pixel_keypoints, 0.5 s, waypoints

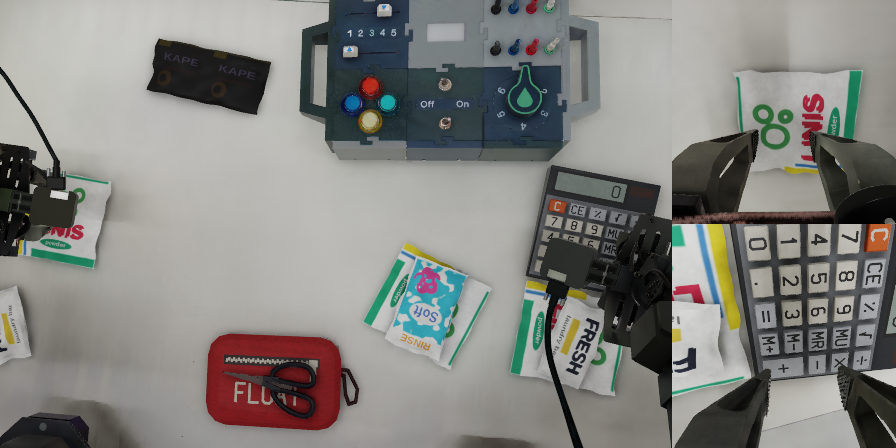R 364 57 741, 21 -9 97, 24 -96 -14, 43. L -425 -25 867, 13 7 99, -18 98 -4, 46. Camera 860, -13 -10 -99

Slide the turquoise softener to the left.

R752621506721640504738561510 L151468489212491491212471489
